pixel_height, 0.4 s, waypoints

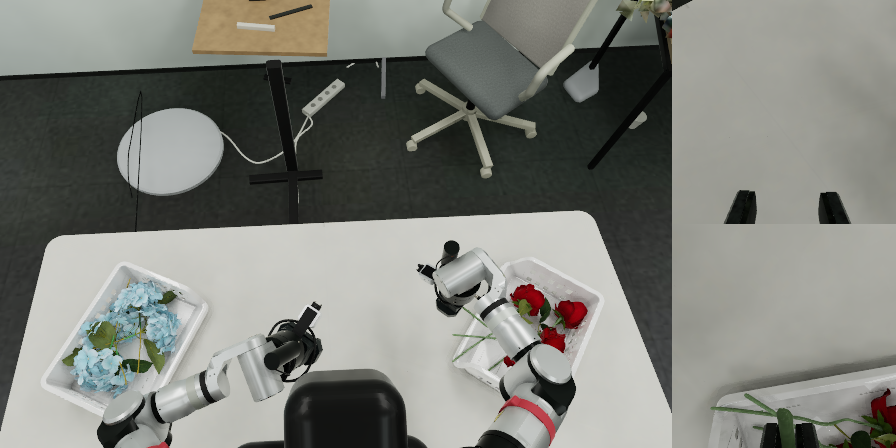R 315 1235 409, 12 99 5, 63 -12 77, 5. L -70 1188 298, 36 82 44, 82 -5 -58, 35. Camera 1417, 0 89 46, 100 0 0

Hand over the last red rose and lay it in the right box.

R471318111495497496495 L307339229500500500501
